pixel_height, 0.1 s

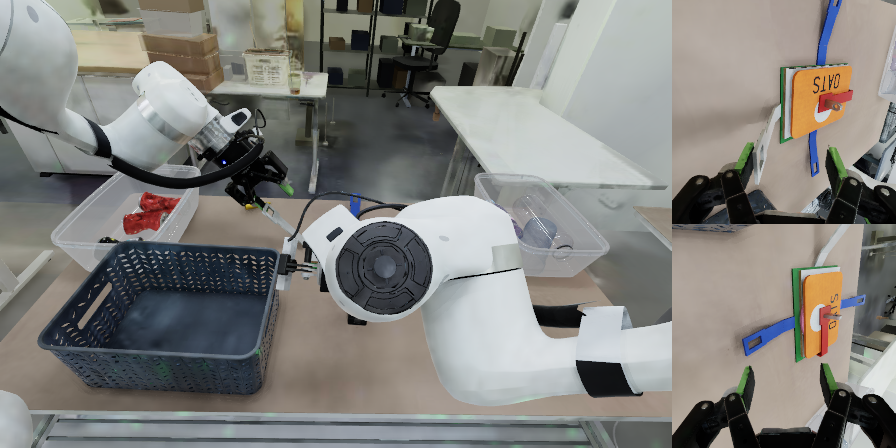R 57 428 401, 4 74 67, 5 -67 74, 70. L -110 432 632, 67 74 -3, 74 -67 -4, 70. Camera 555, 3 61 79, 100 -5 0

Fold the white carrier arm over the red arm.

R356277127500500500499 L288194144500500500499
